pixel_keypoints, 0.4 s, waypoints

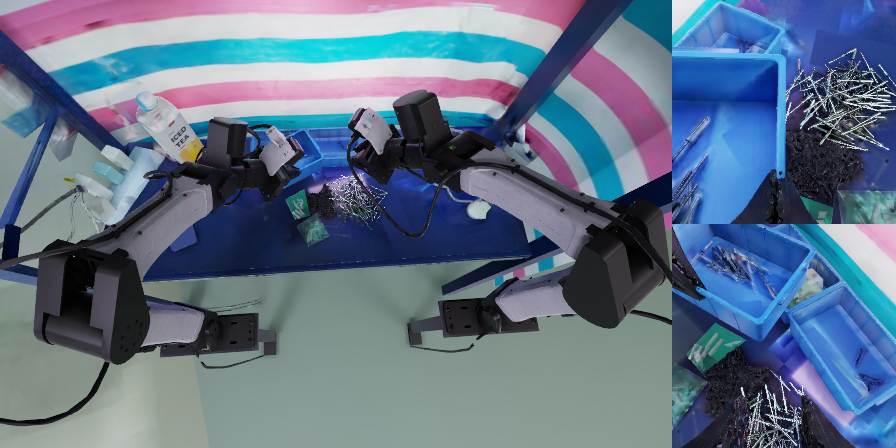R 42 -141 707, -67 -10 74, 47 -82 31, 28. L -89 -112 745, 66 -13 74, 51 80 -31, 2. Camera 798, 0 -32 -95

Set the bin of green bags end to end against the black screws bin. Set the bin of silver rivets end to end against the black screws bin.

R626416429570409451589386447 L491367540531390530529382527
